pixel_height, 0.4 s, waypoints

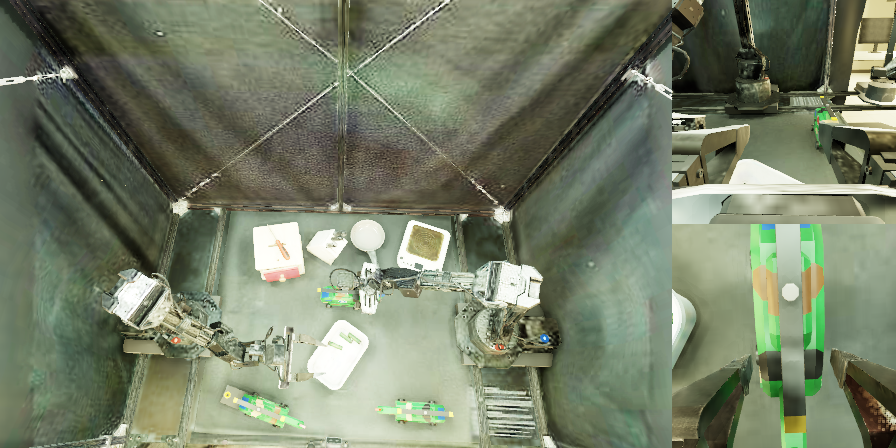R 65 1181 317, -41 91 2, 6 0 100, 61. L -35 1048 109, 99 10 -5, -5 1 -100, 62. Camera 1244, 0 90 43, 100 0 0

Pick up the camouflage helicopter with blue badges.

R357295061500500499501 L323359196500500500501
